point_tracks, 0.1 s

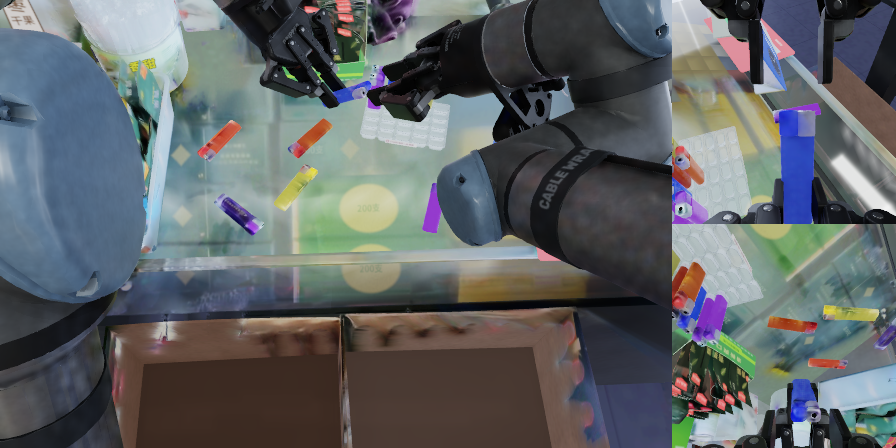R 60 -167 713, -63 2 78, -48 78 -41, 40. L -3 -171 771, 61 63 49, -48 78 -40, 21. Camera 751, 1 -46 -89
0: (465.4, 62.0, 0.620)
1: (396.4, 68.0, 0.725)
2: (374.2, 102.4, 0.700)
10: (272.5, 19.8, 0.713)
11: (325.7, 104.0, 0.763)
12: (340.9, 82.3, 0.780)

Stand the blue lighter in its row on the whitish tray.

0: (464.6, 62.8, 0.621)
1: (395.9, 69.1, 0.726)
2: (373.7, 103.2, 0.702)
10: (271.4, 19.1, 0.715)
11: (328.7, 97.7, 0.768)
12: (336.2, 87.1, 0.776)
